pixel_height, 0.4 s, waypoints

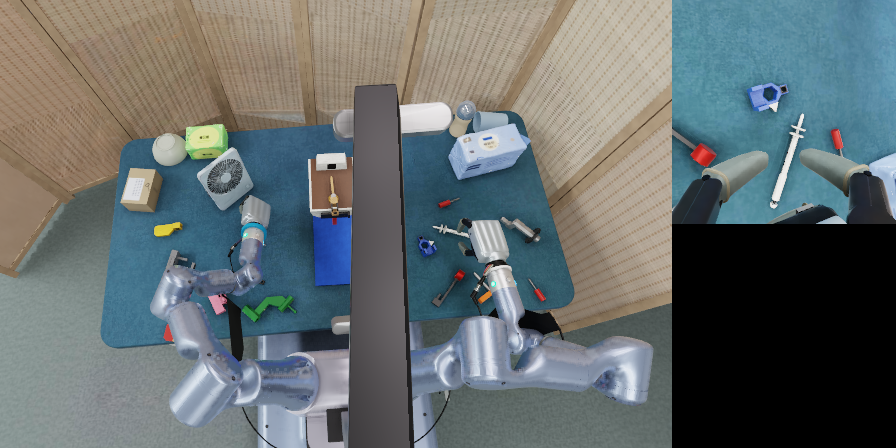R 324 1066 390, -35 88 32, -6 -36 93, 22, tips 3 76 131, 5 122 137, -7 87 84, -25 86 81, -44 91 80. L -264 1243 506, -36 93 6, 23 2 97, 9, tips -1 76 133, 1 111 140, 11 83 87, 29 84 82, 48 90 80. Camera 1253, 0 93 37, 100 1 0

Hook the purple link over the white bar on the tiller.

R404248173495447487504t500500500i500500500 L272235049483493456491t500500500
